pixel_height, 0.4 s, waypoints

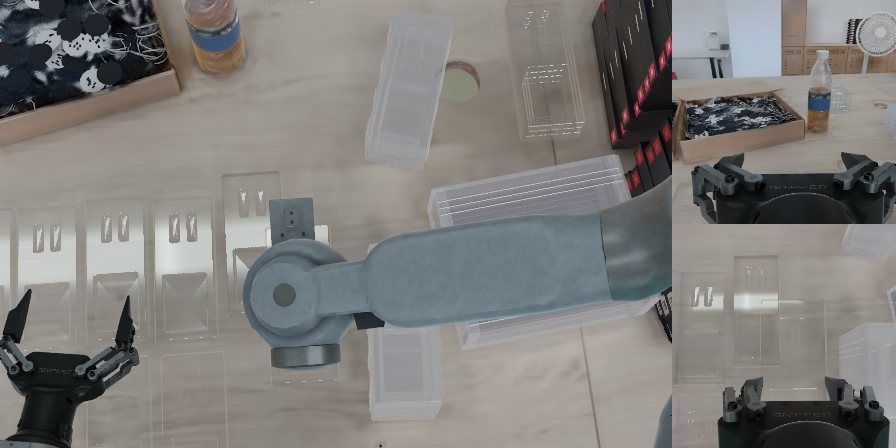R -38 1167 310, -2 97 24, 100 0 7, 65. L -266 1105 304, 8 30 95, 100 -2 -7, 102. Camera 1276, 0 95 32, 100 0 0

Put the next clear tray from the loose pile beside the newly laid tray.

R270403067499499500480
